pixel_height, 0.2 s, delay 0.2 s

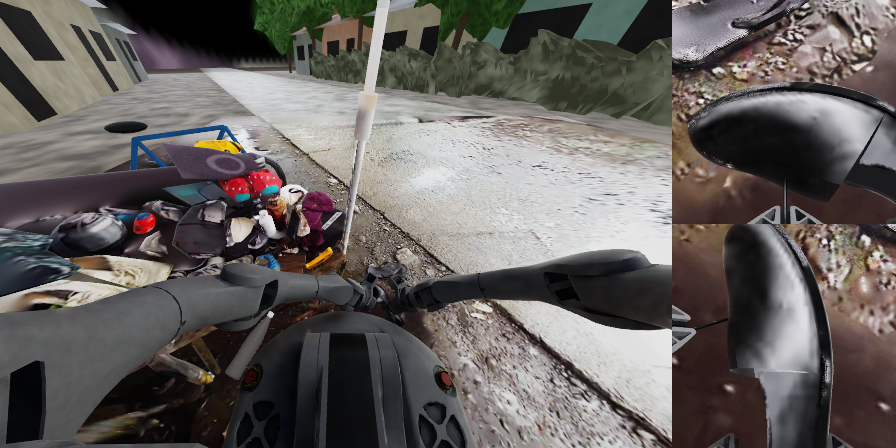R 231 848 407, -16 93 34, 91 0 42, 38. L 155 834 436, 34 85 40, 76 0 -65, 1. Base. Camera 967, 0 66 75, 100 0 0

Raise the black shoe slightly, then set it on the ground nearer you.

R388308113501495500489 L368296178500500500499 B500500500
